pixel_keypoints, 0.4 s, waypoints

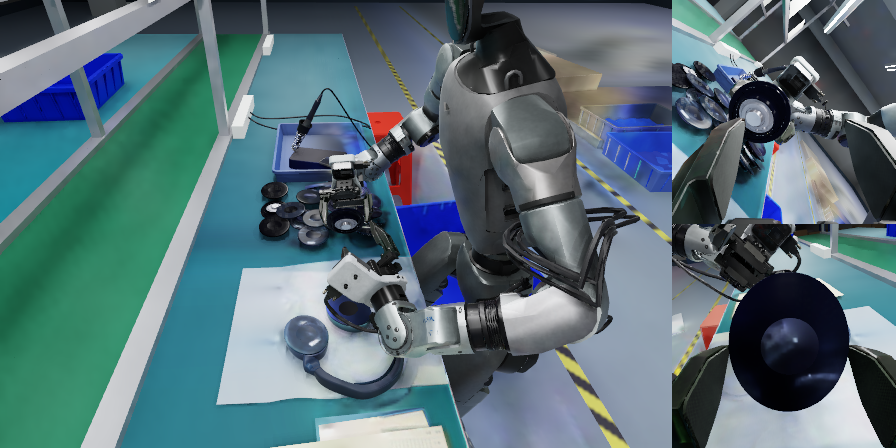R 18 -7 756, -3 61 -79, -99 9 11, 68. L 38 24 647, -31 -71 63, 64 -64 -42, 59. Camera 555, 1 -81 -58

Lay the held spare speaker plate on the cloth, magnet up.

R514460463529490440501498434 L554618500540500501509545498
